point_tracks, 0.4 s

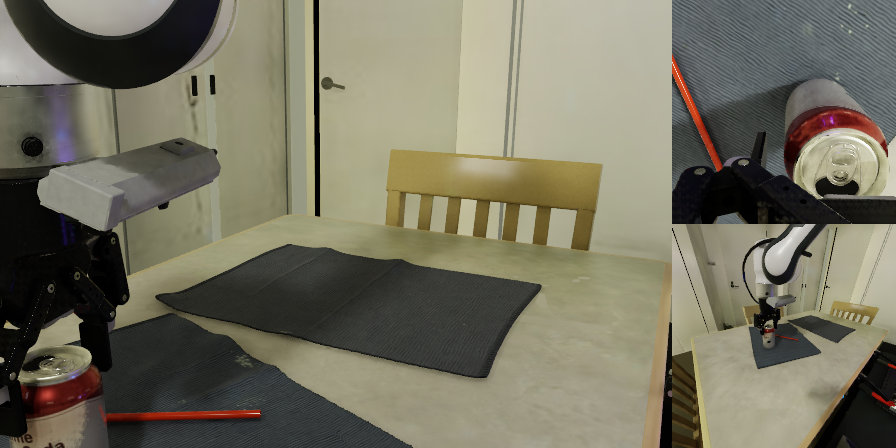R -193 123 455, 3 97 25, -28 25 -93, 88. Camera 326, 0 -97 -25
0: (35.5, 235.0, 0.425)
1: (106.8, 365.7, 0.505)
2: (1.0, 443.4, 0.404)

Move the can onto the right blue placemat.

0: (37.9, 249.0, 0.427)
1: (103.4, 378.7, 0.505)
2: (1.3, 454.7, 0.408)
